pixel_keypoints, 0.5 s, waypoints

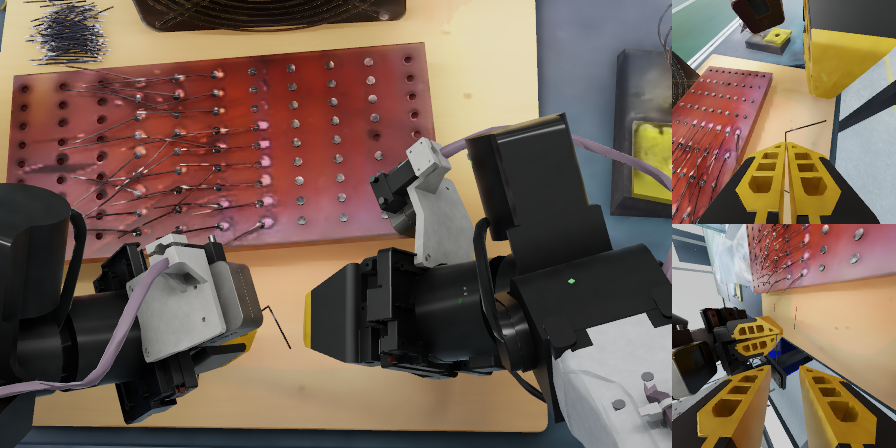R -1 67 762, -75 16 64, 66 19 73, 26. L -63 63 797, 80 -8 60, 29 92 -26, 0. Camera 864, -8 -29 -95

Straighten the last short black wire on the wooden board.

R645620514463659498500674497 L244681503412665503404624503
